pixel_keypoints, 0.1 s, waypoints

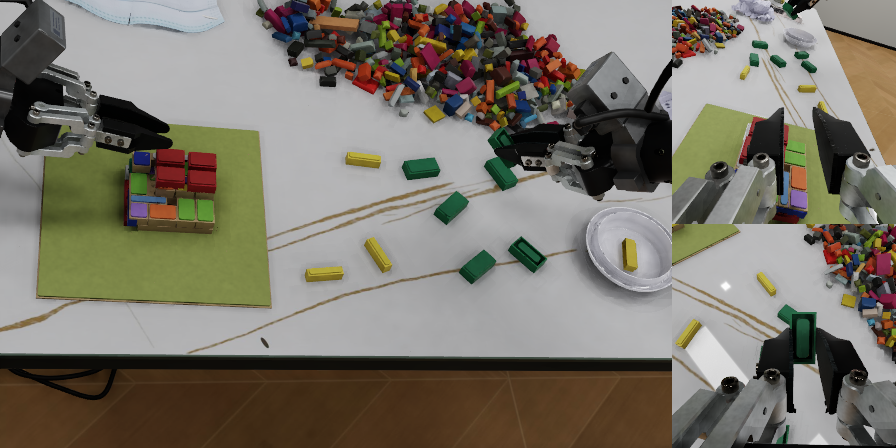R 151 -67 1058, -71 -7 70, 58 -62 53, 16. L -144 -72 980, 90 19 40, 20 63 -75, 21. Camera 854, 23 -58 -78

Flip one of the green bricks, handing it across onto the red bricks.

R780399487647382484659362477 L183317494341384478331330500
